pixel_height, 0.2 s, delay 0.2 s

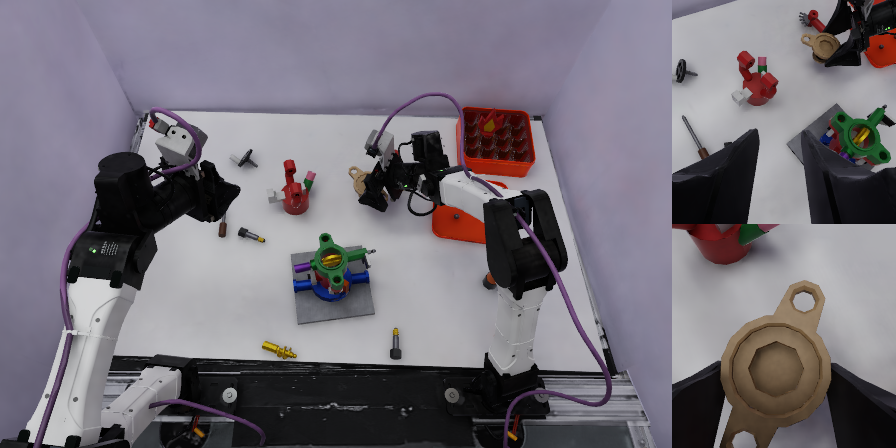R 81 876 621, -78 51 37, 43 0 90, 68. L -183 628 449, 53 31 79, 85 -15 -51, 30. Camera 965, 0 86 51, 100 0 0

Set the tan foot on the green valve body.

R372182115480509502459 L226185337500500500500
